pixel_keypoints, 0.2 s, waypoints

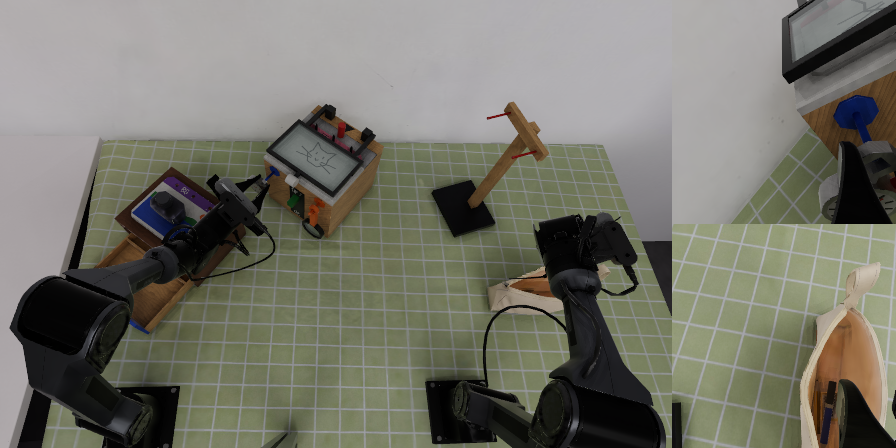R 439 89 743, 52 28 81, 17 89 -42, 23. L -156 -81 812, 53 -65 55, 65 72 23, 21. Camera 851, 7 -44 -90

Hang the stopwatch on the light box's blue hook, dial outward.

R729550500726553502737588499 L388493503433446501423429504
